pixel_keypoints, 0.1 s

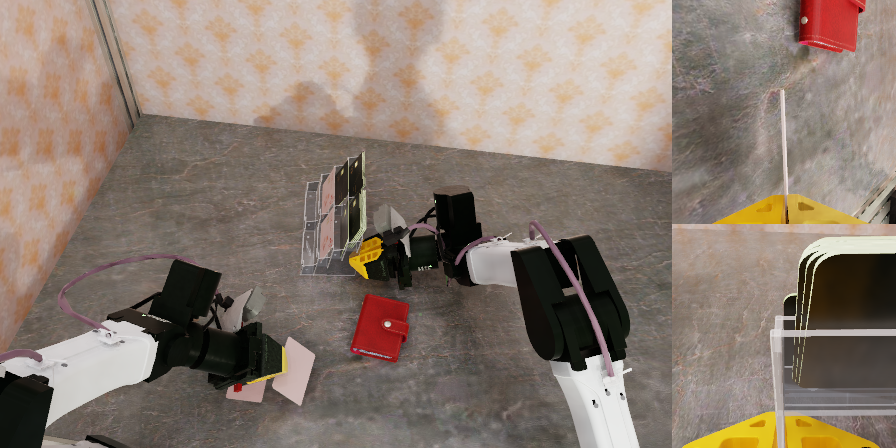R 34 59 1037, -98 12 16, 1 -77 64, 2. L -79 200 882, 75 32 58, 66 -41 -62, 1. Camera 868, 0 -65 -76

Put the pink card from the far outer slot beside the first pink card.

R593542500520560502520548499 L378697526456712521450716519
